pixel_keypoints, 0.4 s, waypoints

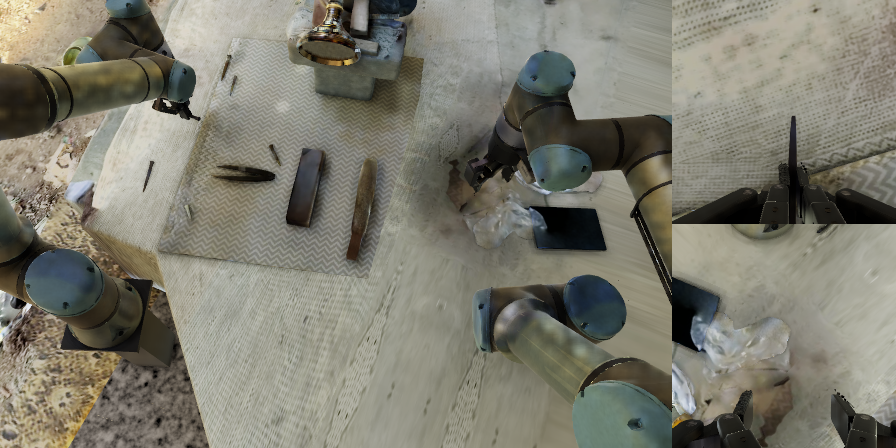R 306 -85 1047, -1 43 90, -92 34 -17, 65. L -369 -273 1299, 14 50 85, 48 -79 38, 8. Camera 1115, 1 -43 -90

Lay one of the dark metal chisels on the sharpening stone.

R672385500673424500634447499 L375297476390347478388356479
